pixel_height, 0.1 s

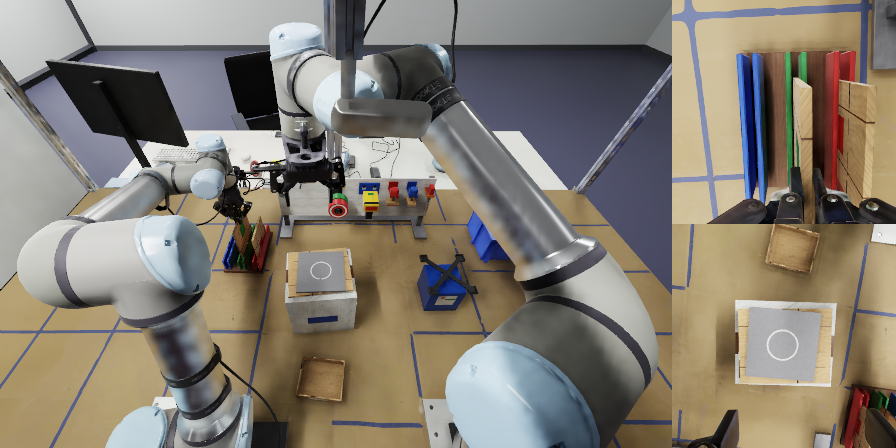R -58 429 464, 0 100 0, -99 0 -13, 87. L -347 741 708, 1 100 1, 100 -1 -3, 8. Camera 926, 0 73 68, 100 0 0

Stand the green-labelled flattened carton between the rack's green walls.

R310203497500500500501 L239223172500500500494
